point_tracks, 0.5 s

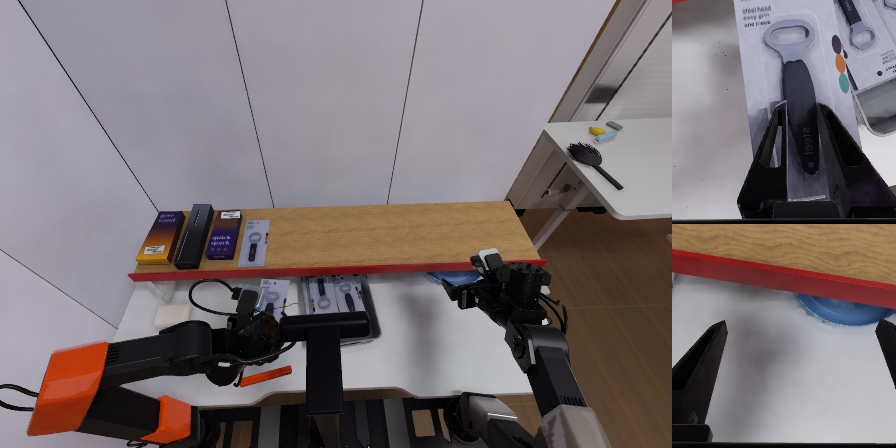R 297 126 719, -16 -25 96, 98 -16 12, 92. L -155 209 685, 14 -10 99, 98 14 -12, 19. Camera 840, -1 -64 -77
0: (497.1, 303.7, 0.604)
1: (440.9, 282.5, 0.712)
2: (485.6, 273.6, 0.725)
10: (242.8, 344.0, 0.567)
11: (274.7, 319.4, 0.682)
12: (258.0, 316.4, 0.687)

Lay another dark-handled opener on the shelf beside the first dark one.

0: (497.1, 303.7, 0.604)
1: (440.6, 282.5, 0.712)
2: (485.8, 273.6, 0.725)
10: (238.5, 303.3, 0.582)
11: (266.2, 284.6, 0.699)
12: (257.8, 283.3, 0.702)
